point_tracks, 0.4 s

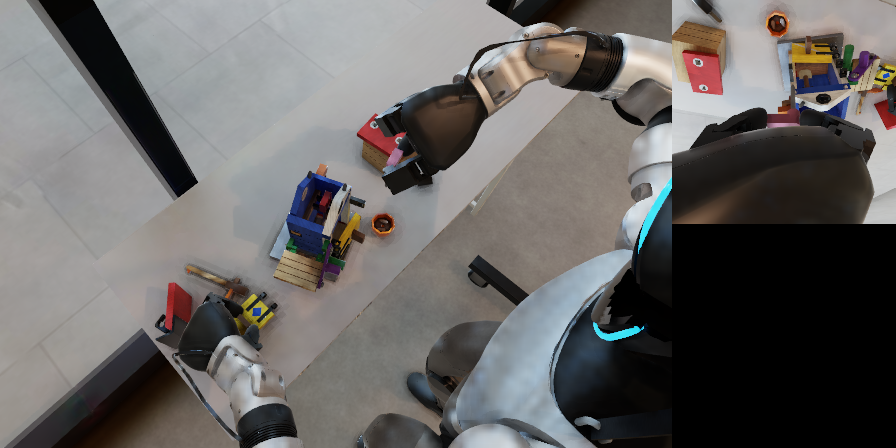R 78 -81 561, -36 21 91, -48 79 -37, 28, tips -20 70 129, -22 104 124, -51 43 53. L -141 151 676, 34 4 94, -72 -63 29, 23, tips 19 67 125, 15 92 124, 47 33 51. Camera 719, 0 -41 -91
0: (453.2, 121.2, 0.452)
1: (405.0, 147.4, 0.570)
2: (389.0, 175.0, 0.552)
3: (-0.020, 0.070, 0.129)
4: (-0.022, 0.104, 0.124)
5: (-0.051, 0.043, 0.053)
10: (194.5, 338.2, 0.563)
11: (235.6, 312.3, 0.682)
12: (254.0, 331.7, 0.669)
13: (0.019, 0.067, 0.125)
14: (0.015, 0.092, 0.124)
15: (0.047, 0.033, 0.051)

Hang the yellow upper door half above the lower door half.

0: (453.1, 121.2, 0.452)
1: (401.6, 153.1, 0.566)
2: (392.4, 168.9, 0.556)
4: (-0.022, 0.105, 0.124)
10: (187.8, 332.4, 0.537)
11: (242.2, 316.2, 0.650)
12: (249.4, 328.1, 0.643)
13: (0.019, 0.066, 0.126)
